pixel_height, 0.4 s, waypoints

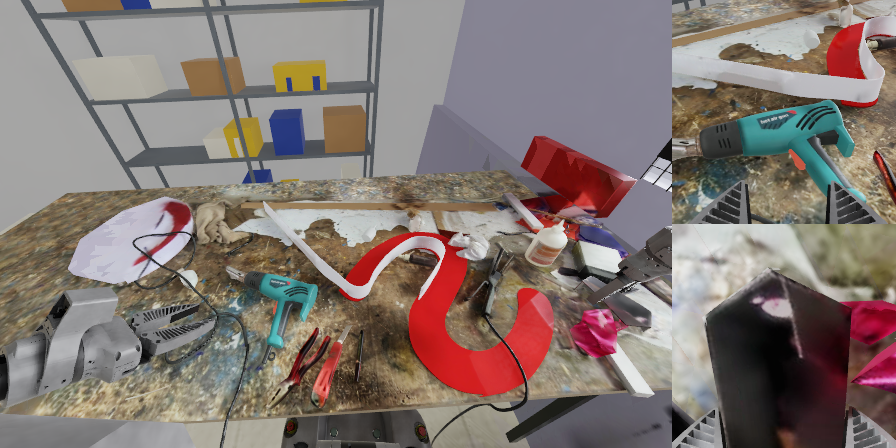R 720 593 412, 0 99 15, -96 4 -29, 78. L -291 446 276, 48 58 66, 81 0 -59, 50. Base. Camera 629, -2 62 79, 100 3 0

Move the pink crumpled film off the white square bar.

R606294040500500500495 L199317182500500500501 B500500500
